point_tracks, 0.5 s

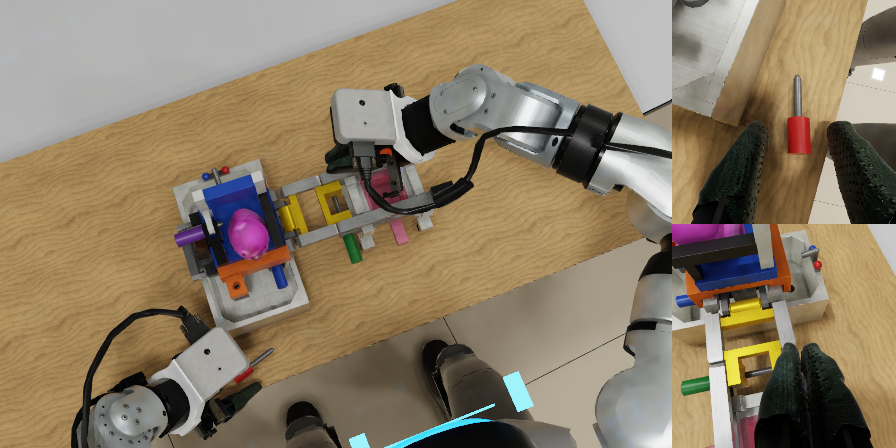R 0 -63 850, -75 27 60, -12 -95 28, 0. L -105 159 889, 48 -14 87, 61 76 -21, 35. Camera 951, 0 -26 -97
0: (432.5, 121.4, 0.778)
1: (337.1, 171.6, 0.847)
2: (334.7, 153.3, 0.853)
10: (162.4, 411.6, 0.785)
11: (252.1, 394.5, 0.883)
12: (221.7, 352.8, 0.894)

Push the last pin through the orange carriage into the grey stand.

0: (432.6, 121.5, 0.778)
1: (337.1, 171.6, 0.847)
2: (334.7, 153.3, 0.853)
10: (163.5, 413.5, 0.788)
11: (252.7, 397.1, 0.886)
12: (221.8, 355.2, 0.899)
